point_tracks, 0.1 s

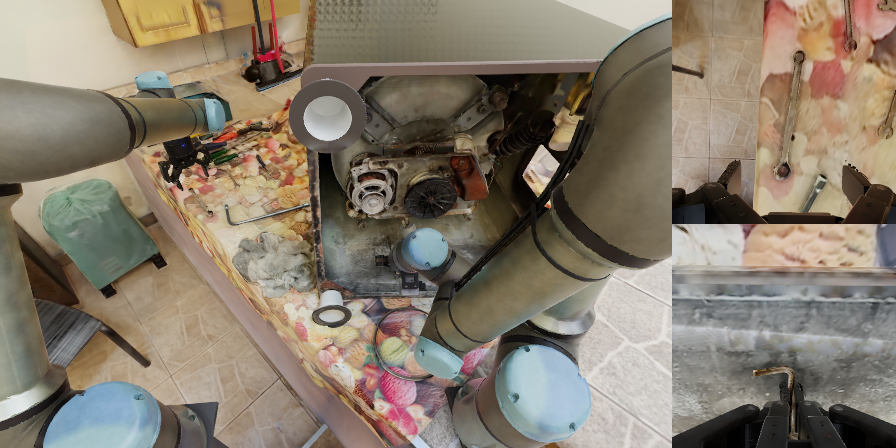R 163 108 867, -2 21 98, -100 3 -2, 5. L -445 -131 978, 1 70 72, 68 -53 50, 85. Camera 717, 0 -70 -72
0: (404.1, 258.4, 0.750)
1: (398.7, 262.6, 0.868)
2: (389.8, 262.8, 0.867)
10: (180.5, 149.2, 0.892)
11: (209.5, 174.9, 1.004)
12: (179.0, 190.3, 0.951)

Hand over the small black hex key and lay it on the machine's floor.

0: (404.2, 258.4, 0.750)
1: (397.9, 262.7, 0.867)
2: (390.7, 262.9, 0.867)
10: (175.6, 146.4, 0.931)
11: (204.7, 172.1, 1.042)
12: (173.1, 185.5, 0.992)
